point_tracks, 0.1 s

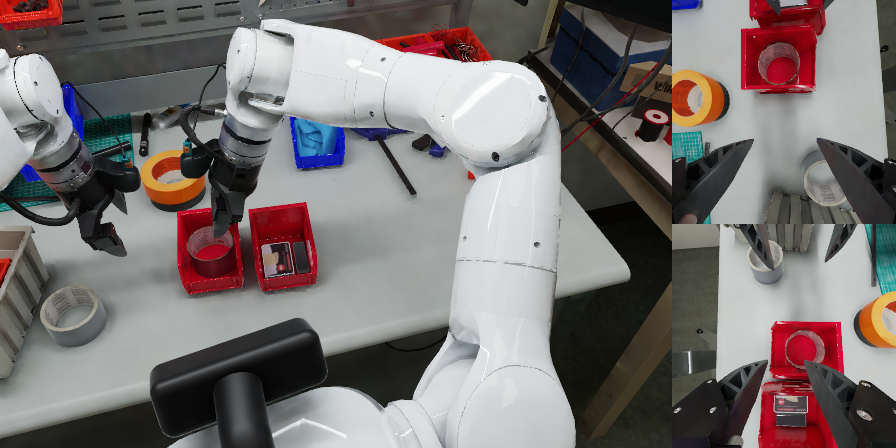R -191 -3 931, -35 68 64, -19 -72 66, 42. L -341 14 933, 15 55 82, 18 80 -57, 73. Camera 828, 0 -68 -74
0: (233.2, 165.4, 0.854)
1: (215.9, 236.4, 0.910)
2: (214.0, 208.2, 0.951)
10: (82.9, 187.6, 0.835)
11: (120.1, 257.5, 0.907)
12: (121.7, 209.6, 0.960)

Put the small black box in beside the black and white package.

done
